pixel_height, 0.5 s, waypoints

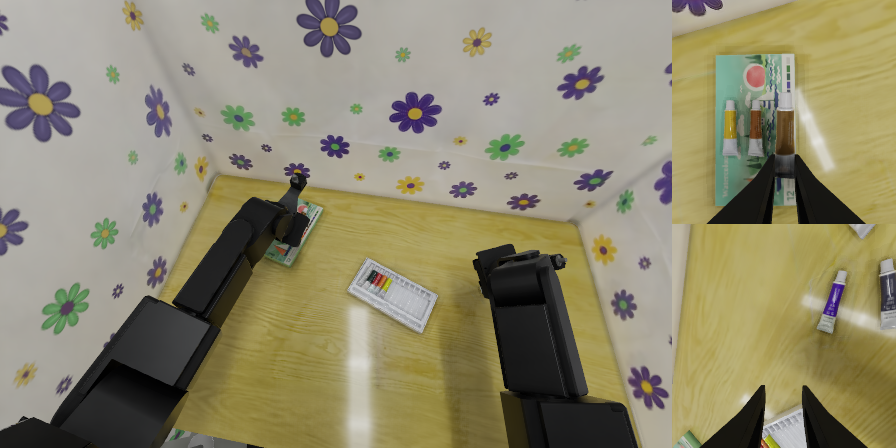R 306 583 229, 4 92 39, 26 37 -89, 28. L -92 591 345, 19 89 42, 90 2 -44, 14. Base. Camera 678, 0 86 51, 100 -1 0

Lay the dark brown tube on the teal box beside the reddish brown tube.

R513277088476526473501 L294227073493499501486 B500500500
